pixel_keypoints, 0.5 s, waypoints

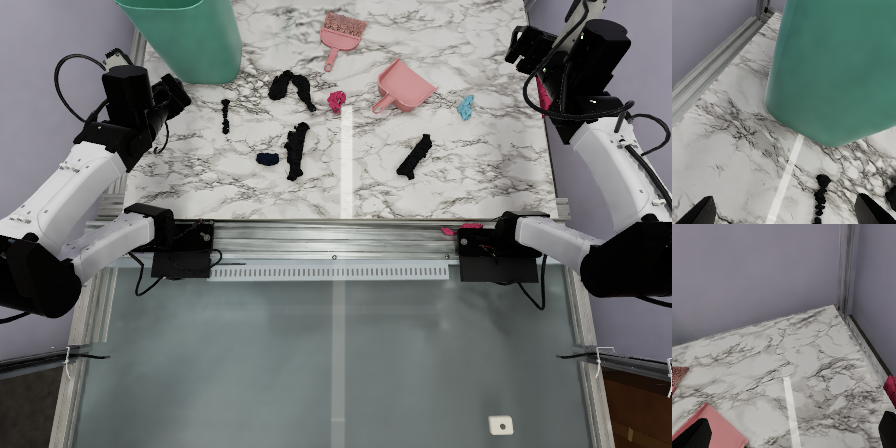R 407 -373 667, 4 -82 57, 97 17 19, 94. L -388 -294 744, -15 -65 74, 89 -42 -19, 81. Camera 812, 1 -23 -97

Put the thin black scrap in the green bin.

L344325525382319565346331542
